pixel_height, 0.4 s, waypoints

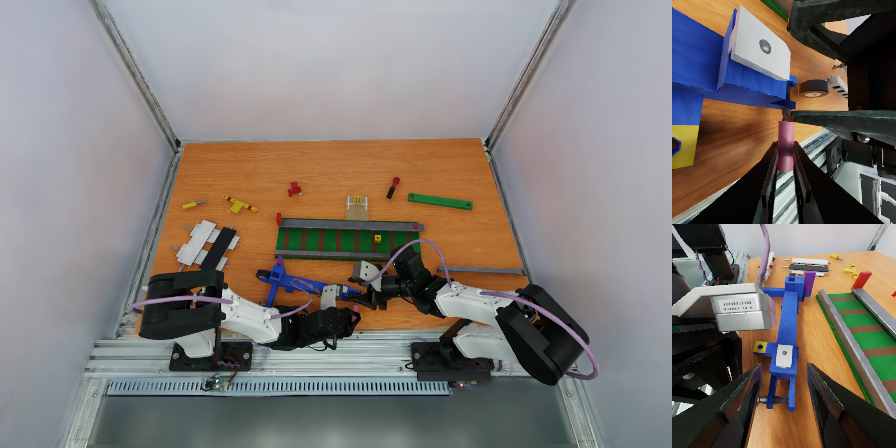R 44 871 329, -86 50 12, 14 0 99, 46. L 47 907 265, 67 63 39, 72 -69 -12, 13. Camera 944, 0 85 52, 100 0 0

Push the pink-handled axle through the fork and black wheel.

R352290069500511501501 L354317037500500500487
